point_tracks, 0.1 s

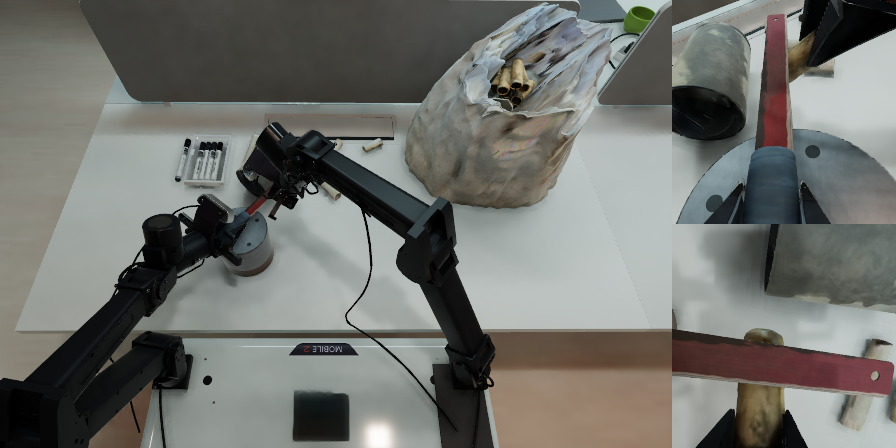R -109 -73 902, -25 16 96, 47 -84 26, 22. L -214 -1 864, 54 -41 73, 79 55 -27, 26. Camera 879, 1 -51 -86
0: (295.6, 176.9, 0.787)
1: (282.6, 199.3, 0.896)
2: (292.0, 183.7, 0.907)
10: (191.8, 249.2, 0.776)
11: (244.3, 229.6, 0.858)
12: (228.9, 217.8, 0.870)

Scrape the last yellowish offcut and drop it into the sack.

0: (296.8, 176.1, 0.780)
1: (285.5, 194.0, 0.892)
2: (290.0, 186.6, 0.898)
10: (193.1, 252.4, 0.779)
11: (242.1, 231.5, 0.865)
12: (235.6, 226.4, 0.871)
